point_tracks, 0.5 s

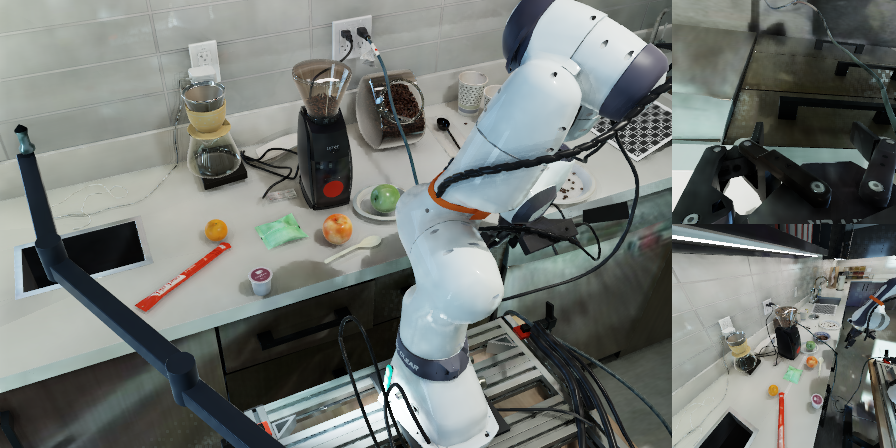R 367 63 1449, -15 59 79, -88 28 -37, 88. Camera 966, 0 -77 -64
0: (514.6, 220.4, 1.354)
1: (513.4, 244.5, 1.469)
2: (476.5, 258.5, 1.429)

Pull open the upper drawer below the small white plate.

0: (520.0, 221.7, 1.355)
1: (518.8, 241.6, 1.474)
2: (479.5, 253.5, 1.442)
